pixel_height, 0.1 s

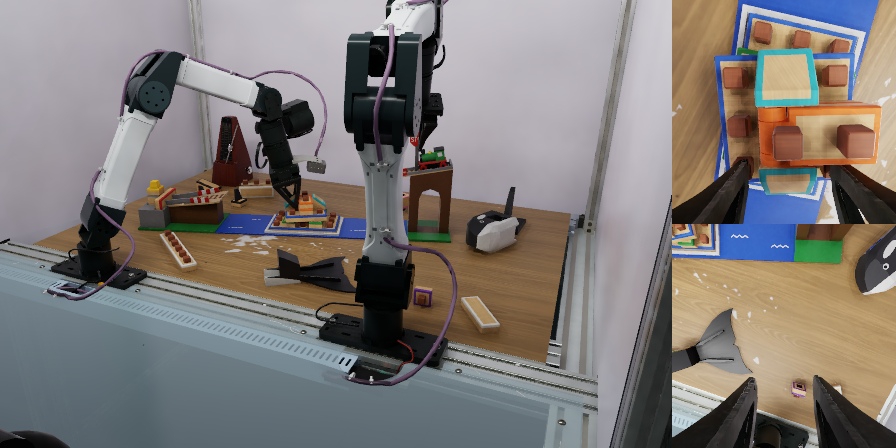R 135 240 1010, 0 95 30, 100 2 -6, 35. L -103 428 1248, 26 97 3, 12 0 -99, 52. Camera 503, 0 37 93, 100 0 0

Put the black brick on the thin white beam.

R409144263500500500501 L293198076499500501501
